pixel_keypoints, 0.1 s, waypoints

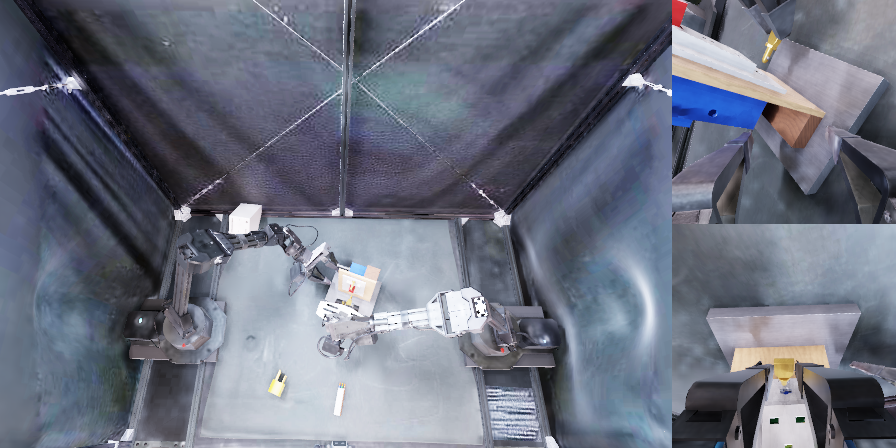R 38 252 1178, 16 -5 99, -93 -34 13, 15. L -5 173 1231, 74 64 20, -64 58 51, 57. Camera 1251, 1 -44 -90

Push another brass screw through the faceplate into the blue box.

R504634501514620500509616499 L471544500490589502507569498
